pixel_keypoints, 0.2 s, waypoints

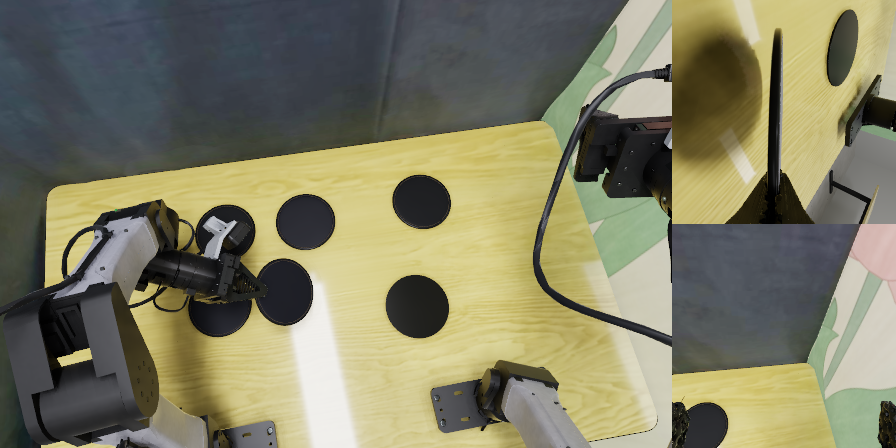R 296 -107 447, 7 -66 75, 99 -3 -12, 93. L -125 110 748, 80 31 52, 58 -20 -79, 3. Camera 824, 0 -34 -94

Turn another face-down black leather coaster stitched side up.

R858448500736343501859334500 L384575489454601497447602492
